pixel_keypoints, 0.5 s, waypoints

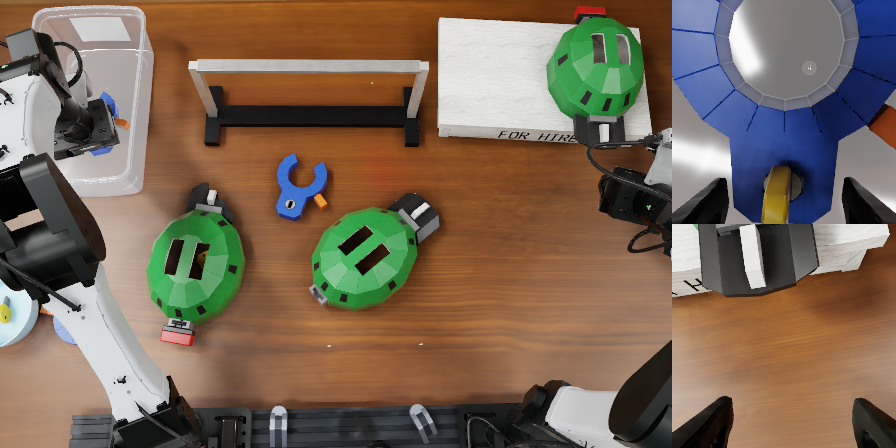R 432 -56 853, 2 -31 95, 98 21 5, 59. L -402 -135 954, -5 17 98, 95 -29 10, 56. Camera 894, 0 -31 -95

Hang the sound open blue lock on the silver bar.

R827478500758436500811454500 L211295348275326369221347370
